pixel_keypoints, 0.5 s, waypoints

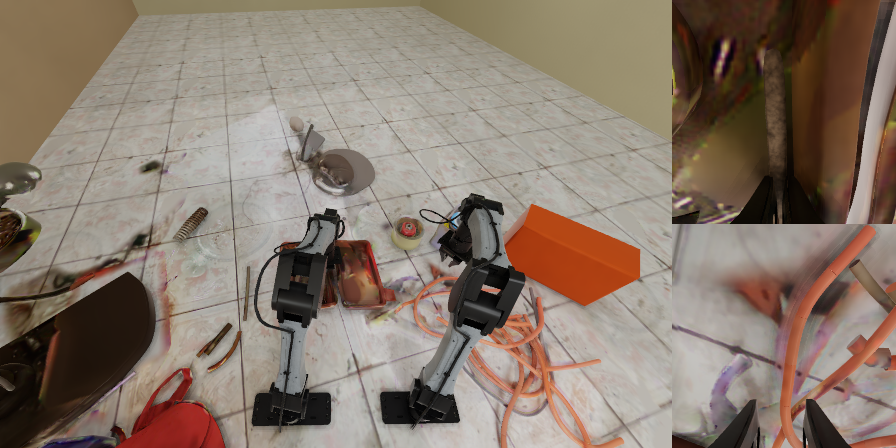R 359 119 842, -3 63 77, 66 59 -46, 23. L -37 159 913, -3 64 76, 99 -9 12, 7. Camera 841, 3 -64 -77

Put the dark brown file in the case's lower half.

R626522500606549497616561503 L489538497495566498485568497
